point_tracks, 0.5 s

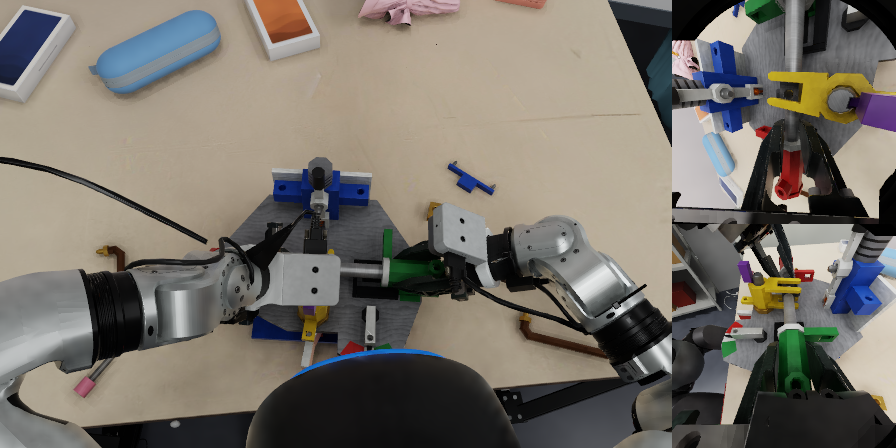R 77 55 640, -86 18 47, 7 -88 47, 28. L -57 50 640, 28 -2 96, -5 100 3, 16. Camera 696, 0 -46 -89
0: (508.2, 255.8, 0.584)
1: (402.5, 291.4, 0.629)
2: (403.1, 252.9, 0.652)
10: (239.0, 279.0, 0.525)
11: (285.5, 282.8, 0.640)
12: (287.0, 251.7, 0.639)

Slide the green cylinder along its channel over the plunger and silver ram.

0: (504.9, 256.3, 0.584)
1: (400.0, 280.5, 0.637)
2: (400.2, 264.4, 0.646)
10: (239.2, 279.0, 0.525)
11: (286.0, 276.1, 0.640)
12: (286.8, 258.7, 0.639)
